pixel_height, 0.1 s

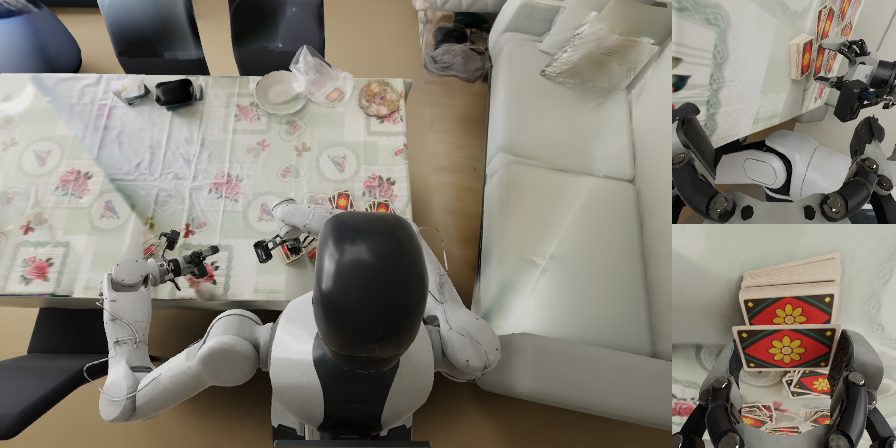R -147 1181 356, -9 99 -4, -43 0 90, 81. L -387 1113 291, 72 58 39, 51 -82 27, 120. Camera 1228, 0 94 35, 100 0 0

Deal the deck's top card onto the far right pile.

R307238054501516500496 L213259115500500500501
